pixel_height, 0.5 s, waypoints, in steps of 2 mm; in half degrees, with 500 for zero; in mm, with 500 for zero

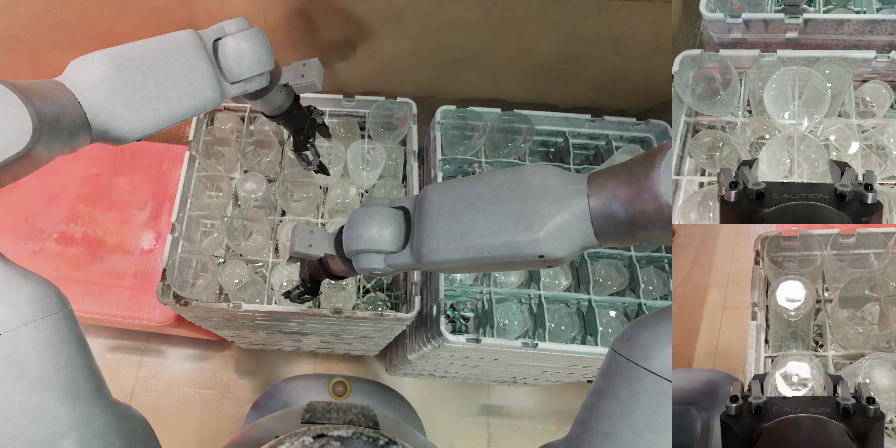R -91 784 198, -50 87 4, 9 0 100, 59. L -15 750 435, 42 91 -2, -5 0 -100, 75. Camera 1590, 0 93 36, 100 0 0

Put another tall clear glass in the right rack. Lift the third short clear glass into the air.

R286278404500500500459 L330157421500500500459
